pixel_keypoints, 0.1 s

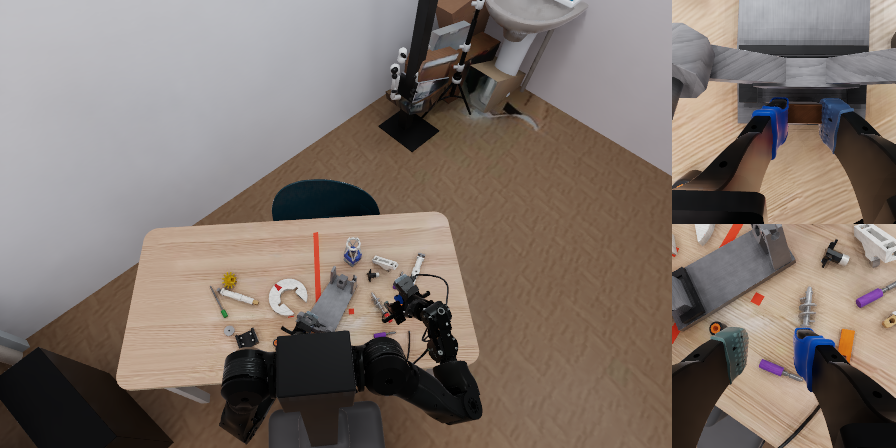R 165 228 1172, -45 0 89, 82 -39 42, 32. L -76 353 1281, 24 3 97, 89 40 -23, 22. Camera 1334, -1 -51 -86

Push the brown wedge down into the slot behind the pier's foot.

R582628500548623498564609502 L464680504479668506474664502
